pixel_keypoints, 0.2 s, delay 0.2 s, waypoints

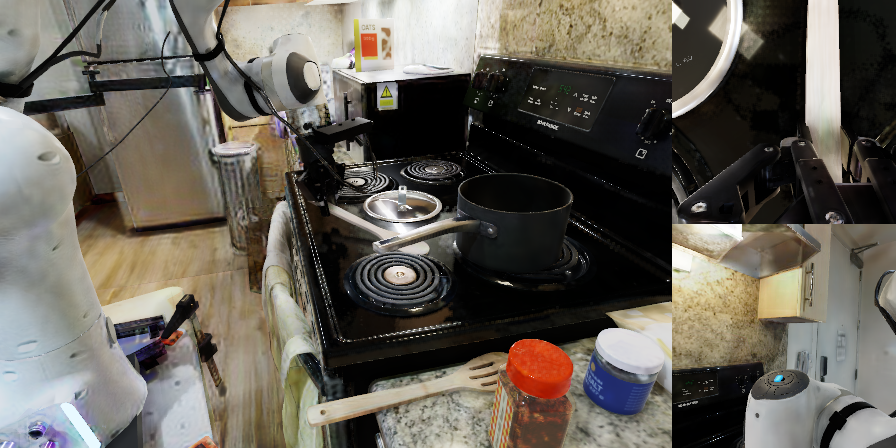R -15 -33 879, 21 93 31, -65 37 -67, 25. Camera 394, -6 -89 -45

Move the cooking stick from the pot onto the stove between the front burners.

R484401512499477503493482521
